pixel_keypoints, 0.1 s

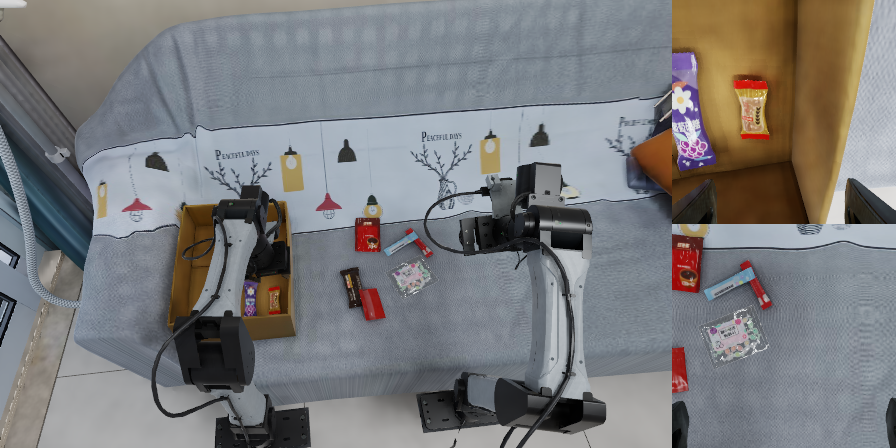R 298 21 780, -4 6 100, 99 -11 5, 98. L -146 118 908, 14 55 82, 99 -15 -6, 64. Camera 985, -3 -53 -85

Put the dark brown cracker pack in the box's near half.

R680512500 L439529475472562484432573479
